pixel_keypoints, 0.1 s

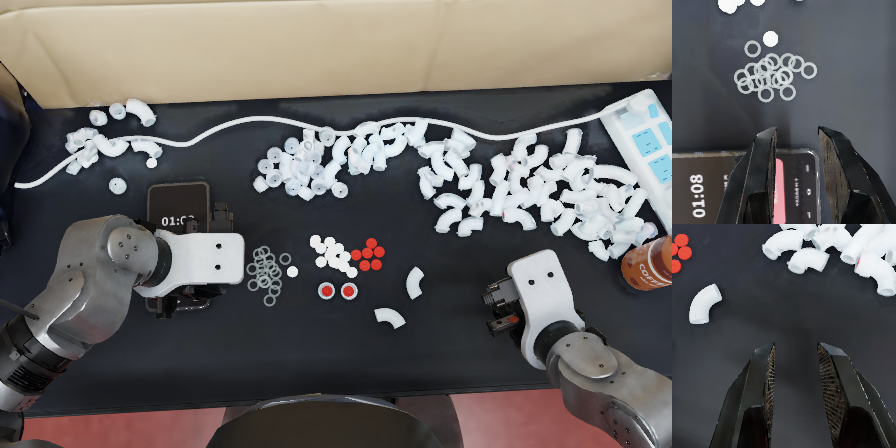R 189 76 697, -24 -38 89, 93 -35 9, 23. L -129 62 688, 42 22 88, 2 97 -25, 22. Camera 766, -1 -24 -97

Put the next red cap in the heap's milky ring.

done
